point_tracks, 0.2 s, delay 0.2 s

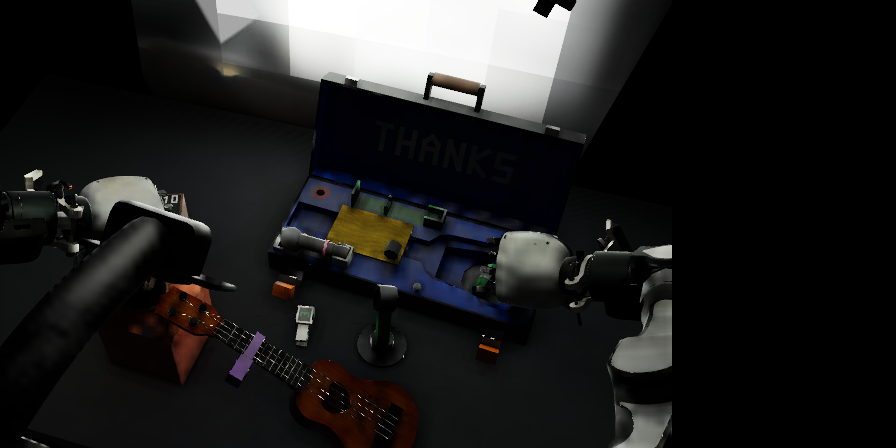R 267 84 1119, 2 61 79, -93 -28 25, 16, tips -48 -92 64, -48 -49 69, -30 -74 2, -42 -74 -12, -52 -71 -29. L -235 67 1002, 7 70 71, 85 -41 33, 51, tips 9 -108 79, 10 -31 81, 18 -73 14, 36 -72 6, 55 -70 -2. Camera 938, 0 -64 -77
0: (552.0, 232.6, 1.024)
1: (548.9, 291.0, 1.114)
2: (522.6, 282.9, 1.123)
3: (-0.048, -0.092, 0.064)
4: (-0.048, -0.049, 0.069)
5: (-0.030, -0.074, 0.002)
6: (-0.042, -0.074, -0.012)
7: (-0.052, -0.071, -0.029)
10: (114.5, 208.5, 0.917)
11: (167.1, 267.6, 1.014)
12: (111.8, 293.3, 0.990)
13: (0.009, -0.108, 0.079)
14: (0.010, -0.031, 0.081)
15: (0.018, -0.073, 0.014)
16: (0.036, -0.072, 0.006)
17: (0.055, -0.070, -0.002)

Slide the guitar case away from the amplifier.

0: (559.8, 232.0, 1.023)
1: (552.7, 288.9, 1.114)
2: (537.9, 284.3, 1.120)
10: (114.6, 208.6, 0.917)
11: (160.4, 270.7, 1.011)
12: (119.0, 290.0, 0.993)
